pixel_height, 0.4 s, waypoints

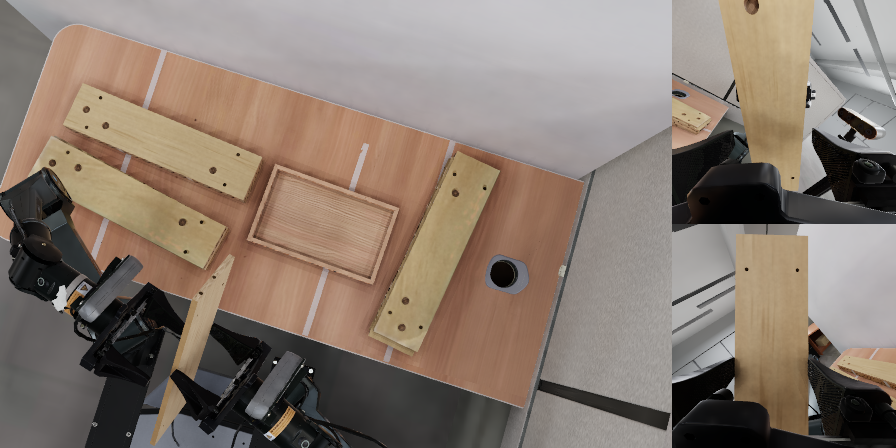R -191 1114 -39, -74 -18 65, 41 65 65, 91. L -253 1147 -38, 83 8 -56, -39 -64 -66, 99. Camera 1521, 0 99 13, 100 0 0

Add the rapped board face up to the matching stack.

R210344432497515520460 L165334411479489493501
